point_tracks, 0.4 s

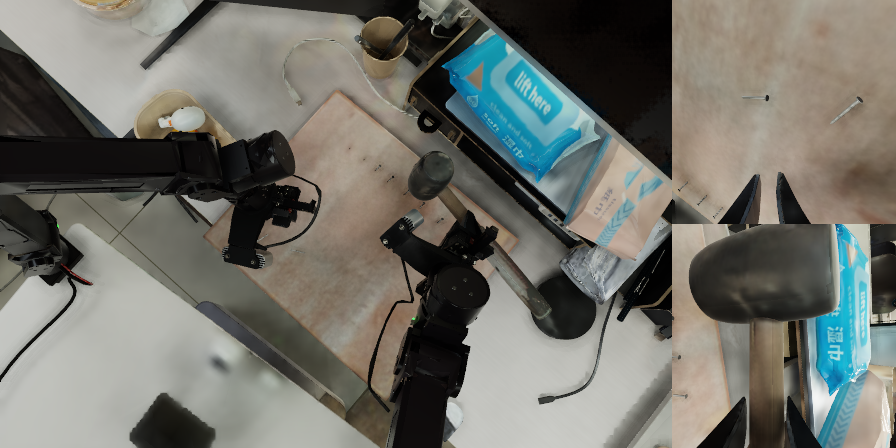R 180 -2 892, 31 -70 65, 45 -50 -74, 20. L -73 -14 985, 41 30 86, -86 -18 47, 12. Camera 1022, 0 -18 -98
0: (448.3, 288.3, 0.814)
1: (456.4, 229.9, 0.907)
2: (473.5, 215.6, 0.877)
10: (247.6, 188.2, 0.881)
11: (280.4, 213.3, 0.992)
12: (297.3, 216.9, 0.977)

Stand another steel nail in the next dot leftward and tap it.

0: (448.3, 288.3, 0.814)
1: (460.6, 226.4, 0.899)
2: (469.1, 219.3, 0.884)
10: (239.0, 204.3, 0.868)
11: (264.4, 219.3, 0.986)
12: (280.4, 229.7, 0.974)
